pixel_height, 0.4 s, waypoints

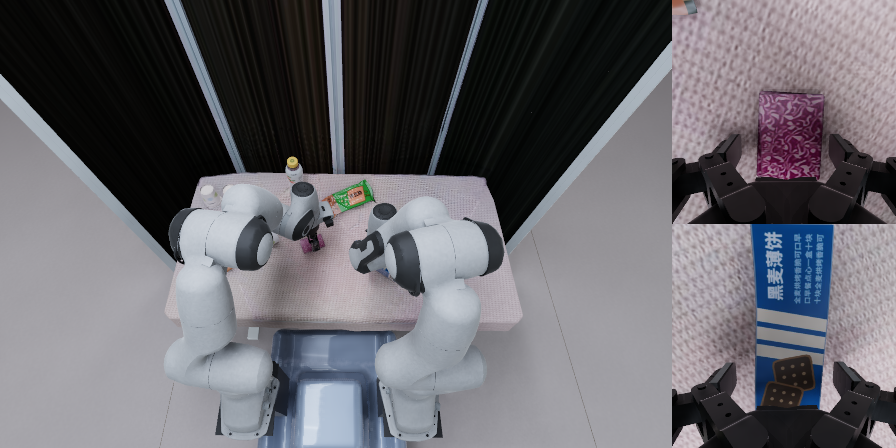R 122 1227 579, 0 100 0, -54 0 -84, 85. L -118 1236 666, 0 100 -1, 36 -1 -93, 77. Camera 1256, -2 86 51, 100 2 0

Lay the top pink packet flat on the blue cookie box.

R390252109498500500501 L311243011501499501500
